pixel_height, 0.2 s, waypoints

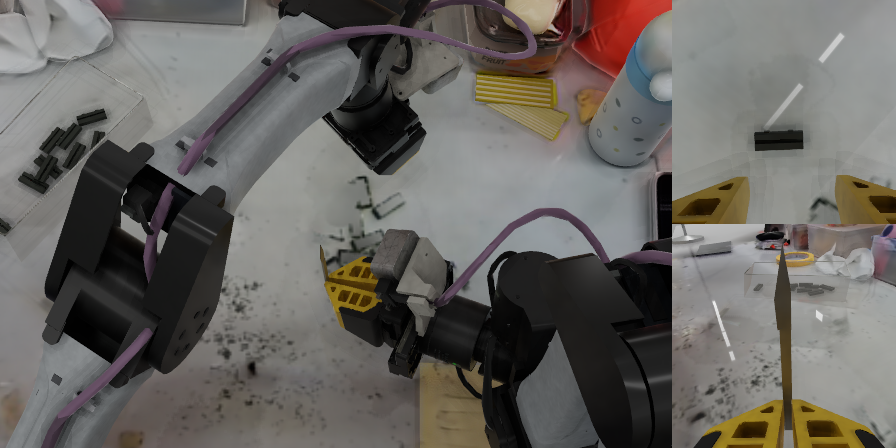R 39 797 279, -89 19 40, 42 3 91, 4. L 74 831 449, 21 97 14, 65 -3 -76, 44. Camera 866, 4 92 39, 100 -4 0

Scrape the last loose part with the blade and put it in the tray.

R339287069500500500496 L377126040503499499501
